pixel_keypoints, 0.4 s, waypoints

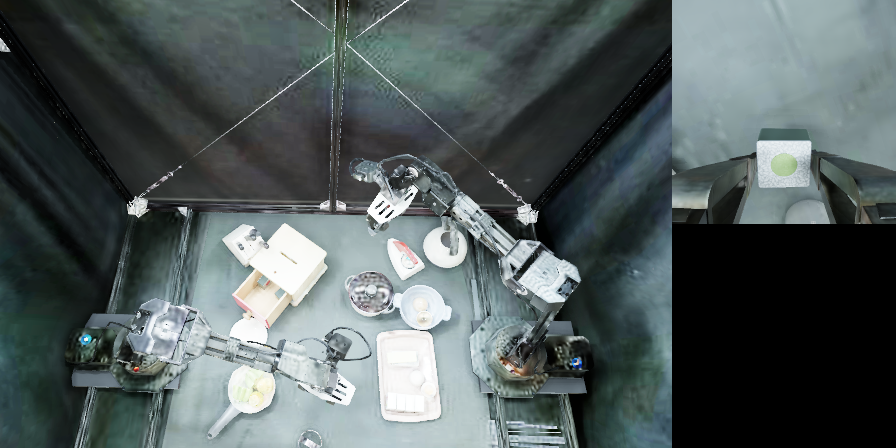R 100 6 1080, -31 52 79, -63 51 -58, 39. L -38 403 1102, -1 43 90, 90 40 -17, 36. Camera 1232, 2 -44 -90

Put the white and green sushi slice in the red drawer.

R563461500550493502533514498 L469695472475711478467705472
